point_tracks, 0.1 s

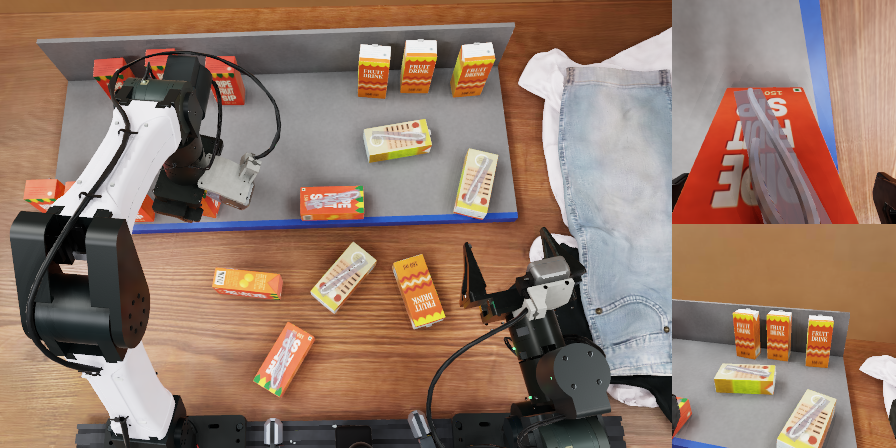R 215 25 726, -20 -92 33, 98 -20 5, 93. L -217 -48 882, -10 36 93, -19 91 -37, 84. Camera 901, -2 -31 -95
0: (536.8, 337.9, 0.687)
1: (463.4, 253.0, 0.723)
2: (549.6, 235.1, 0.729)
10: (182.8, 156.3, 0.771)
11: (184.8, 223.7, 0.863)
12: (204.1, 163.5, 0.901)

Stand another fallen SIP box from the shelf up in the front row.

0: (536.8, 337.9, 0.687)
1: (463.3, 253.0, 0.723)
2: (549.6, 235.0, 0.728)
10: (178.4, 151.3, 0.753)
11: (190.0, 217.3, 0.851)
12: (210.7, 154.8, 0.882)
